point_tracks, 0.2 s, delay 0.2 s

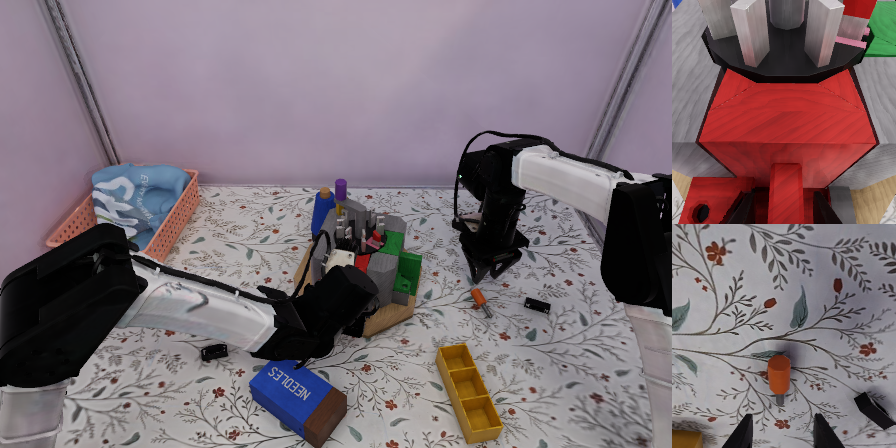R 276 94 825, 2 78 62, 94 -23 25, 36. L 16 122 772, 24 -15 96, 96 18 -21, 36. Camera 679, 0 -76 -65
0: (498.0, 224.0, 0.750)
1: (471.7, 278.4, 0.818)
2: (497.6, 270.7, 0.832)
10: (327.3, 318.7, 0.657)
11: (360.8, 297.9, 0.767)
12: (329.7, 290.9, 0.778)

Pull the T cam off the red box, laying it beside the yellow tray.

0: (498.0, 224.0, 0.750)
1: (464.3, 280.6, 0.814)
2: (504.8, 268.6, 0.836)
10: (327.8, 318.5, 0.656)
11: (351.7, 294.7, 0.769)
12: (340.6, 292.2, 0.773)
